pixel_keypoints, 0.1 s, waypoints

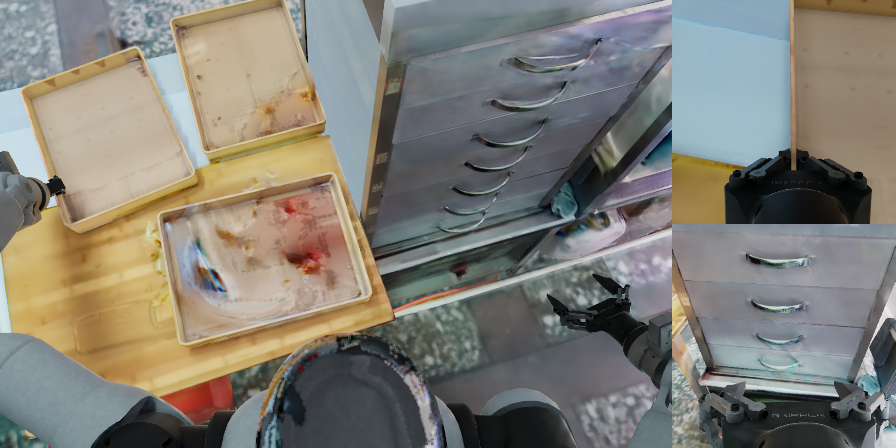R 455 117 1125, -34 -46 82, 92 -36 17, 102. L -627 -79 1306, -15 -13 98, 89 -44 8, 6. Camera 1232, 1 -37 -93

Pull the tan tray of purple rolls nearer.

L208457496230446496222452496
